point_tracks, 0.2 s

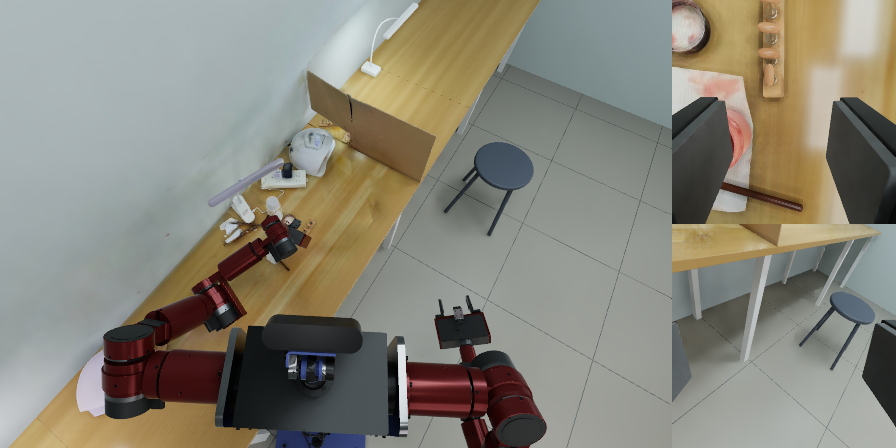R 389 259 1223, 2 -66 75, 96 -19 -19, 77. L -147 45 1352, 16 17 97, 87 44 -22, 40. Camera 1326, 2 -48 -88
0: (463.0, 335.2, 1.132)
1: (439.3, 305.1, 1.232)
2: (469.7, 300.8, 1.214)
10: (285.9, 231.3, 1.235)
11: (302.6, 240.1, 1.345)
12: (288.5, 232.6, 1.358)

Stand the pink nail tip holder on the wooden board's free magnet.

done
